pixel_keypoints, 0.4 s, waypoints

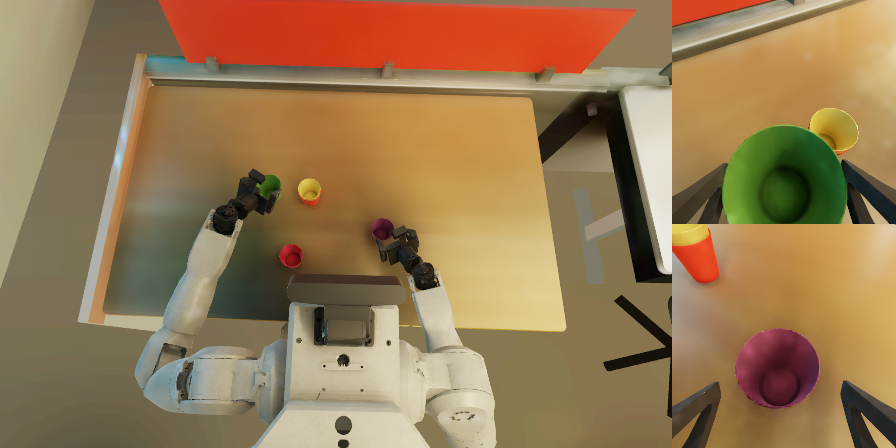R 181 40 1364, -39 -56 73, 89 -42 15, 89. L -214 -120 1291, 45 -52 73, 84 52 -15, 78. Camera 1423, 1 -30 -95

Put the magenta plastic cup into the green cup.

R566543521533522519564500520 L443460515475443514452423513
